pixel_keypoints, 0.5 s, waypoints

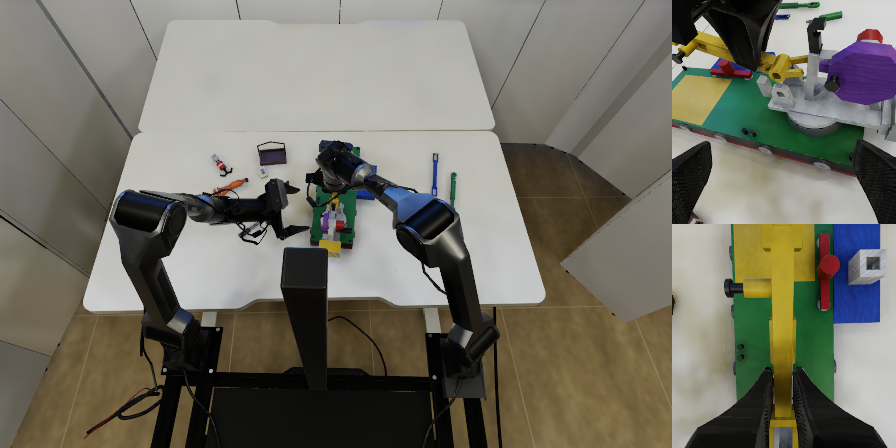R -1 -95 1029, 1 19 98, 99 11 -3, 12. L -96 -38 1017, 77 -3 64, 26 93 -26, 99. Camera 968, 2 -50 -87

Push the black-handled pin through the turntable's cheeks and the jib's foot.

R500427505497448504504449505 L423479500470513500458445502
